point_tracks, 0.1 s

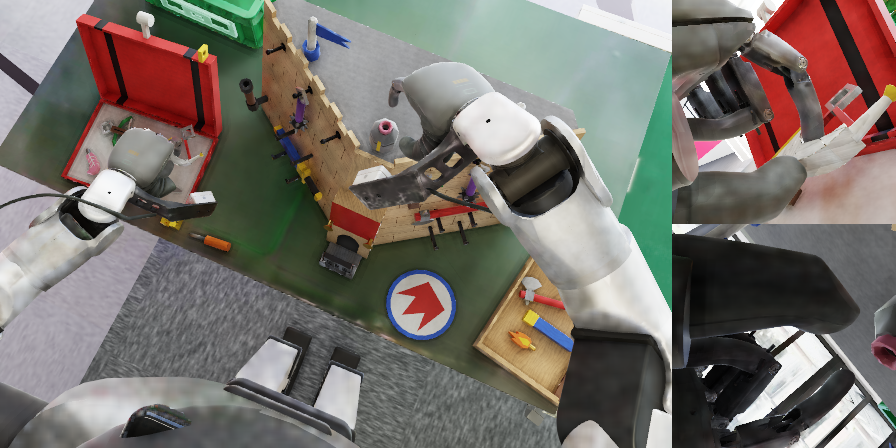R 88 -125 658, 12 20 97, -30 -93 23, 46, tips 97 88 121, 81 170 119, 44 105 59, 26 112 67, 5 111 69. L -304 -123 963, -11 -13 99, -48 88 7, 12, tips 46 -111 134, 37 -143 127, 12 -108 69, -7 -113 76, -29 -111 74. Camera 974, 0 -24 -97
0: (405.4, 83.0, 0.541)
1: (412.7, 149.9, 0.650)
2: (395.7, 104.5, 0.666)
3: (0.097, 0.088, 0.121)
4: (0.081, 0.170, 0.119)
5: (0.044, 0.105, 0.059)
6: (0.026, 0.112, 0.067)
7: (0.005, 0.111, 0.069)
10: (159.6, 159.1, 0.844)
11: (170.6, 166.0, 0.964)
12: (178.3, 150.9, 0.962)
13: (0.046, -0.111, 0.134)
14: (0.037, -0.143, 0.127)
15: (0.012, -0.108, 0.069)
16: (-0.007, -0.113, 0.076)
17: (-0.029, -0.111, 0.074)

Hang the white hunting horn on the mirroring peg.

0: (437.1, 93.4, 0.539)
1: (435.1, 160.2, 0.649)
2: (420.4, 109.8, 0.663)
4: (0.081, 0.169, 0.119)
10: (159.6, 160.1, 0.823)
11: (183.0, 157.0, 0.942)
12: (188.1, 147.8, 0.937)
13: (0.046, -0.110, 0.135)
